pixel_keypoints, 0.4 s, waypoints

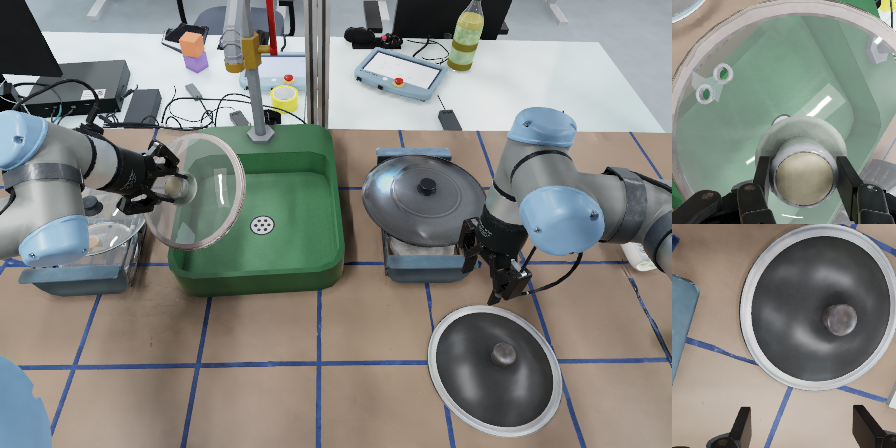R 250 106 761, -4 74 67, 38 63 -67, 70. L -309 -71 837, 31 11 94, 50 -86 -6, 46. Camera 869, 3 -62 -79

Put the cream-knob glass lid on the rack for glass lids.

R699629525655651525694701556 L227372568269425556259439540
